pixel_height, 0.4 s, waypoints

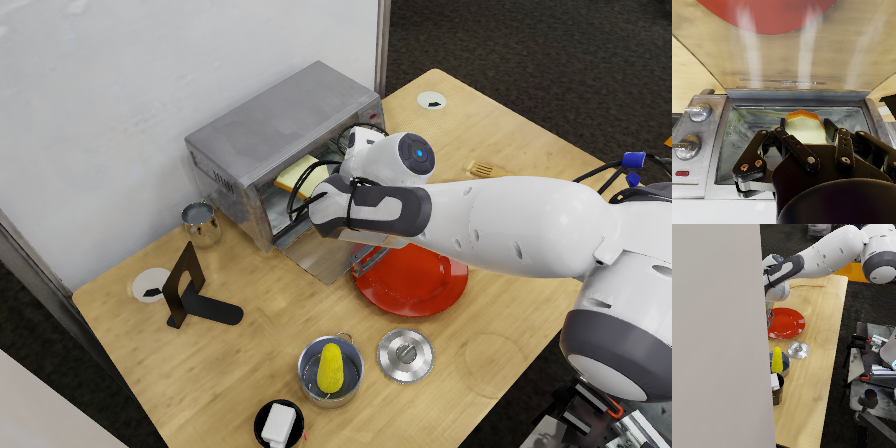R -32 765 688, -46 77 45, -70 0 -72, 70. Camera 902, 0 78 62, 100 0 0

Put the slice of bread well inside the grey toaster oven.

R309188116498499499461
